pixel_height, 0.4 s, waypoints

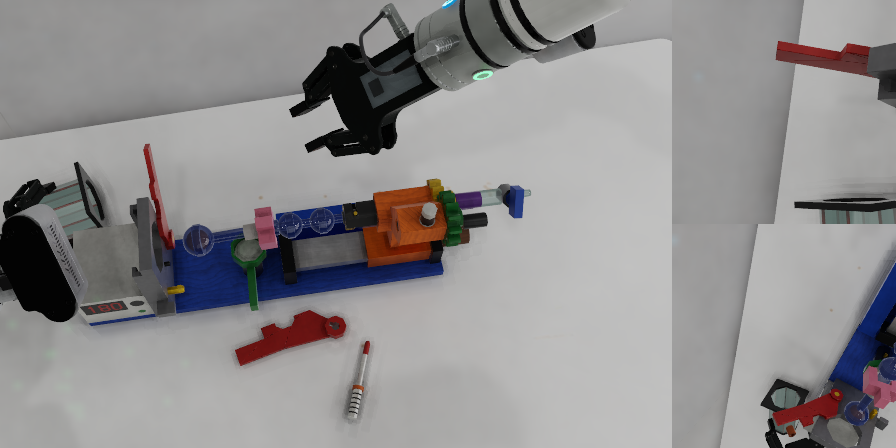R -18 524 363, -67 74 8, 40 45 -80, 25. L -309 735 383, 6 66 75, 29 71 -65, 61. Camera 785, 0 89 46, 100 0 0

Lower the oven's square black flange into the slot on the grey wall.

R315124261500500500501 L059215043500499500497
